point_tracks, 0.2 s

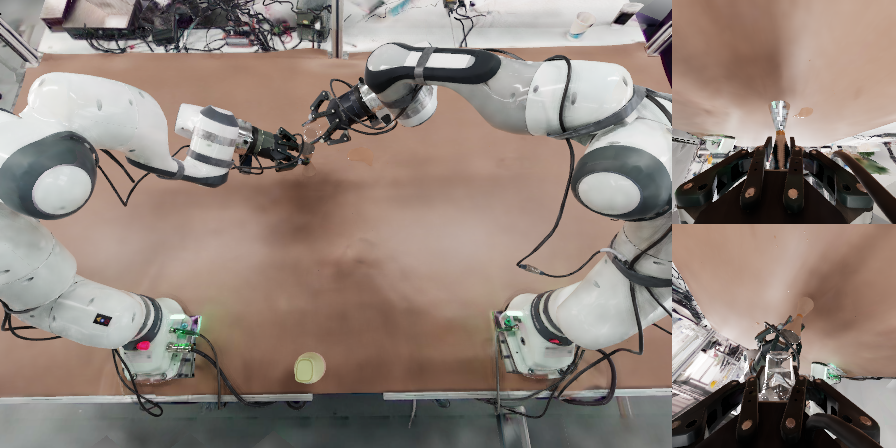R -66 -239 920, -80 35 48, 44 90 8, 44. L -92 -199 1034, 82 17 55, -4 -94 34, 29. Camera 1047, 0 -34 -94
0: (348.4, 109.9, 0.863)
1: (305.5, 122.0, 0.918)
2: (316.2, 144.2, 0.923)
10: (267.0, 144.5, 0.967)
11: (304.6, 149.2, 1.042)
12: (304.8, 163.7, 1.025)

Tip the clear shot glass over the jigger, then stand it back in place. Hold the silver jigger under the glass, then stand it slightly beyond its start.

0: (364.6, 106.8, 0.856)
1: (324.9, 126.8, 0.918)
2: (327.1, 134.7, 0.911)
10: (243.7, 140.1, 0.969)
11: (282.9, 149.2, 1.038)
12: (282.9, 155.1, 1.031)
